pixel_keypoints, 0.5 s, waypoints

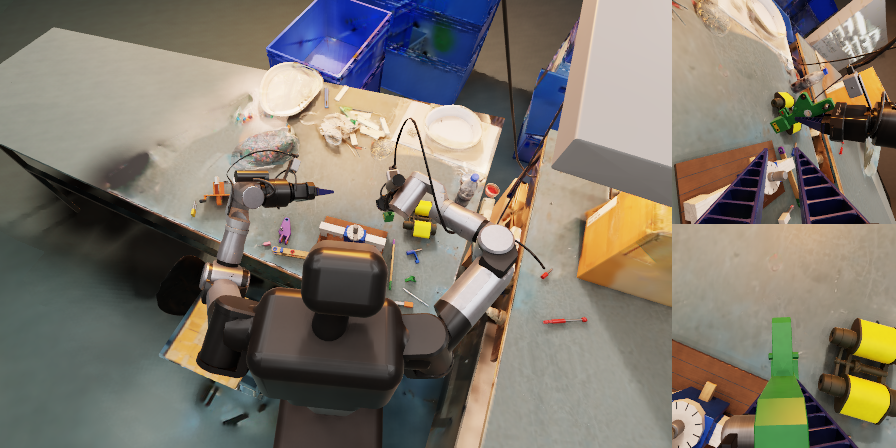R 194 -63 1283, -7 1 100, 99 -12 7, 14. L -23 -107 1207, 86 -12 51, 51 -2 -86, 28. Camera 1221, 1 -49 -87

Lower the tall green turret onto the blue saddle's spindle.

R548464410532472414537469417 L461456500498451496489453503
